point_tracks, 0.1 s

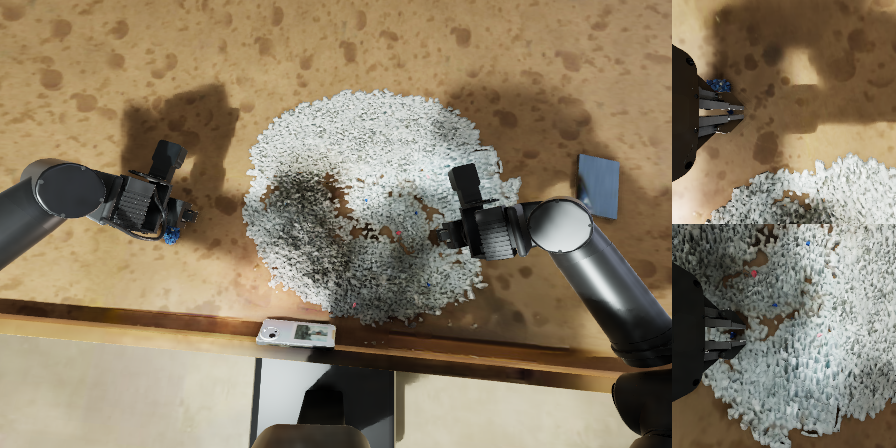R 259 19 755, -3 4 100, 97 -23 4, 20. L -340 -19 759, 3 9 100, 96 28 -5, 8. Camera 762, 1 -19 -98
0: (470.8, 231.2, 0.635)
1: (439.5, 234.3, 0.754)
2: (456.1, 230.2, 0.756)
10: (160.7, 208.6, 0.639)
11: (195.5, 217.3, 0.758)
12: (184.2, 214.0, 0.759)

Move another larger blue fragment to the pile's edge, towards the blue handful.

0: (470.0, 232.9, 0.640)
1: (439.1, 236.0, 0.759)
2: (455.7, 232.0, 0.760)
10: (160.6, 208.5, 0.639)
11: (193.8, 216.7, 0.758)
12: (185.8, 214.4, 0.759)
